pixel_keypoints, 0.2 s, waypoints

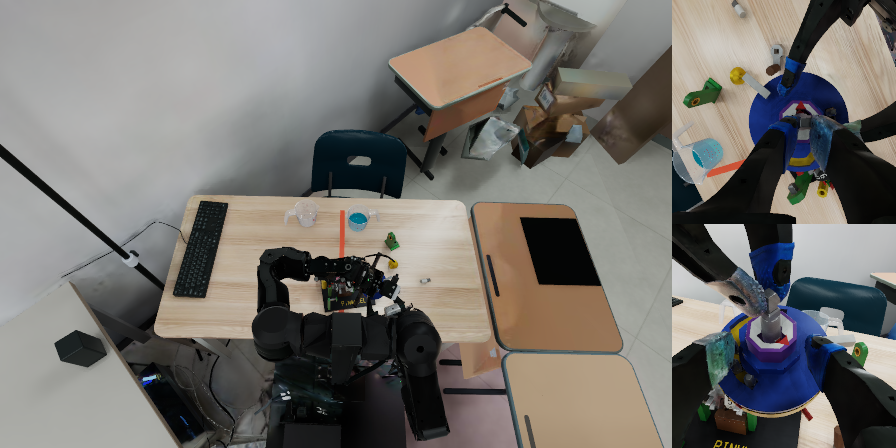R 125 199 1077, -33 -86 39, 94 -29 16, 46. L 124 186 1049, 43 36 83, -45 88 -15, 8. Camera 1268, 2 -50 -87

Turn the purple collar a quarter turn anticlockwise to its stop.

R556653500538598503544594497 L527578500540597501542588499
